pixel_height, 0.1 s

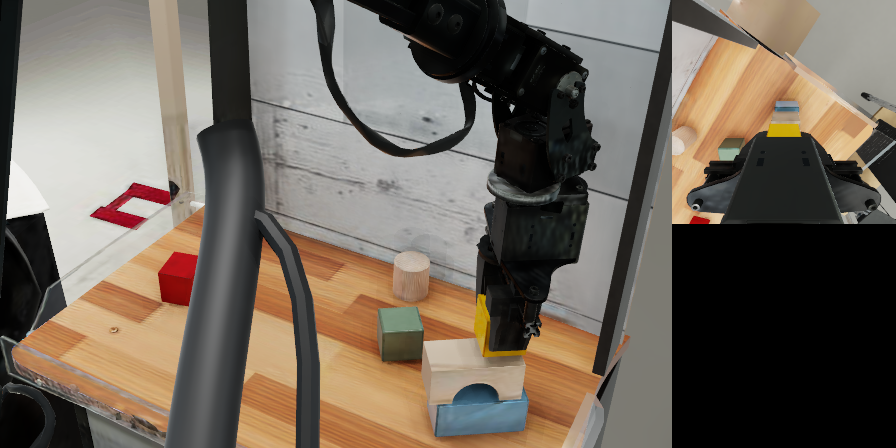R 105 350 434, -1 100 0, 9 0 -100, 28. Camera 436, 0 54 84, 100 0 0

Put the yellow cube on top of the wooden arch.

R505324081499500501489
